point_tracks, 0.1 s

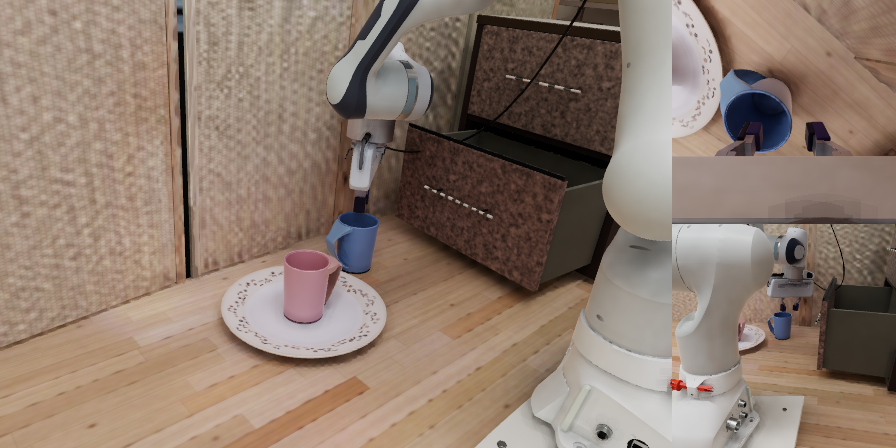R 50 -44 1043, -9 94 32, 16 -31 94, 44. Camera 505, 9 -91 -41
0: (368.4, 141.0, 1.004)
1: (359.7, 206.2, 1.012)
2: (363.4, 197.4, 1.073)

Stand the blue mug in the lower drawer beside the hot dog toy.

0: (367.4, 153.4, 1.015)
1: (358.8, 217.6, 1.024)
2: (362.3, 208.2, 1.084)
